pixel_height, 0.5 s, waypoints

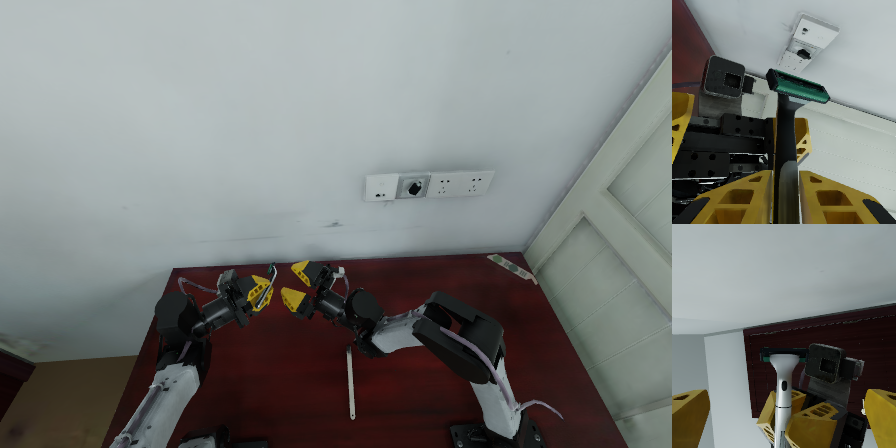R -124 608 384, -85 -32 41, -41 90 -13, 85. L -175 583 351, 83 0 55, -19 -94 28, 13. Camera 846, -2 73 68, 100 3 0

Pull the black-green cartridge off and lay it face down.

R290280243501499502499 L265288268503500501487
